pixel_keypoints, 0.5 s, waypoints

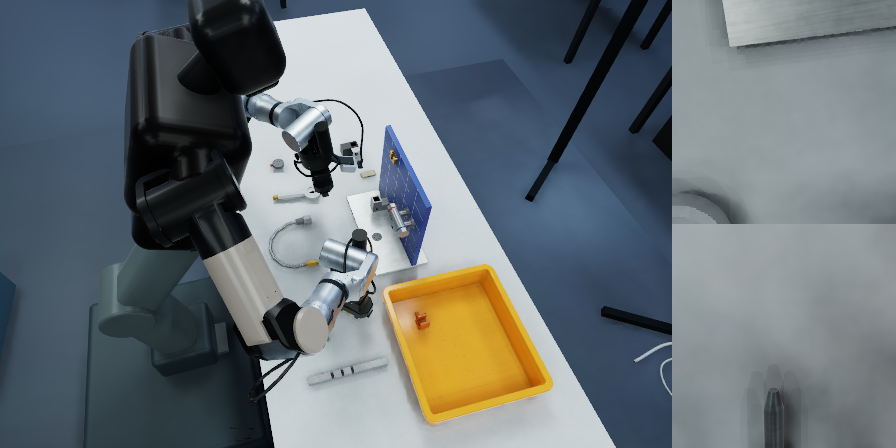R 37 225 1197, 2 59 81, 87 39 -30, 32. L -34 -108 1337, 16 55 82, 12 82 -56, 36. Camera 1114, 0 -59 -81

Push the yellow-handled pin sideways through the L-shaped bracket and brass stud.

R514596498510625494518630502 L480405500489458498487432502
